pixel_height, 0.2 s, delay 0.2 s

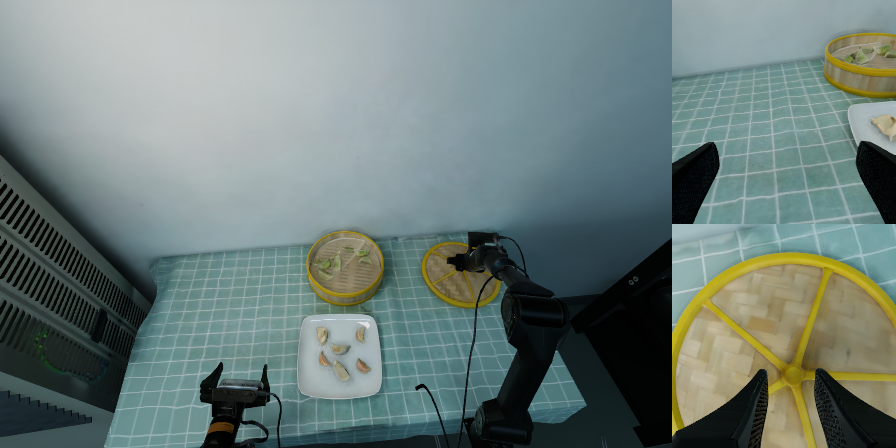R 398 884 583, 6 88 47, 99 -1 -12, 33. L -245 801 237, 1 34 94, 100 9 -4, 99. Camera 953, -2 75 66, 100 3 0

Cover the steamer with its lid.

R463265058500500500499 L242370152
